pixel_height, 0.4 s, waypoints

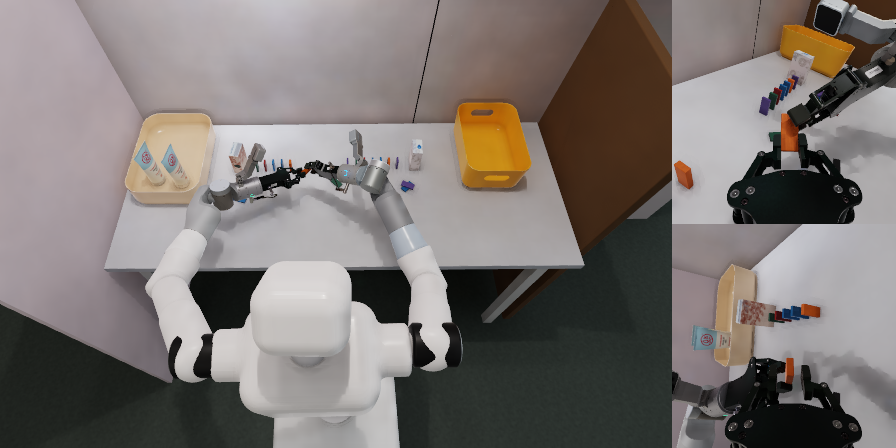R -86 1056 815, -73 47 50, 56 83 4, 26. L -126 1069 808, 89 14 43, 45 -25 -86, 18. Camera 1184, -1 87 50, 100 1 0

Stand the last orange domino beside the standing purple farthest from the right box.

R312169126500499500474 L300173116500500500482
